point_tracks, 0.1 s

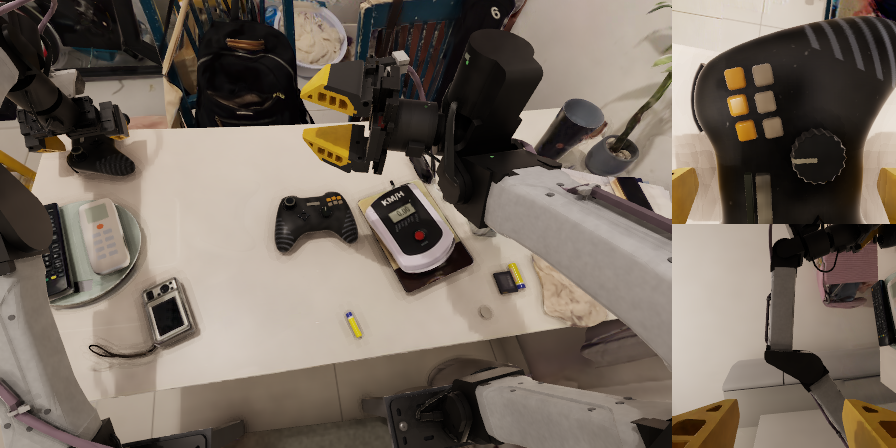R -26 -122 377, -99 -12 1, -6 55 83, 51. L -465 -159 633, -16 23 96, 94 -26 22, 92. Camera 578, 8 -46 -88
0: (419.7, 127.8, 0.376)
1: (313.2, 86.8, 0.347)
2: (313.0, 139.3, 0.406)
10: (46.5, 103.2, 0.518)
11: (121.1, 133.6, 0.646)
12: (55.5, 145.7, 0.621)

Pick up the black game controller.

0: (420.9, 88.0, 0.363)
1: (309.1, 49.5, 0.328)
2: (309.7, 109.8, 0.386)
10: (52.4, 108.2, 0.527)
11: (124.9, 137.7, 0.655)
12: (59.6, 150.6, 0.629)
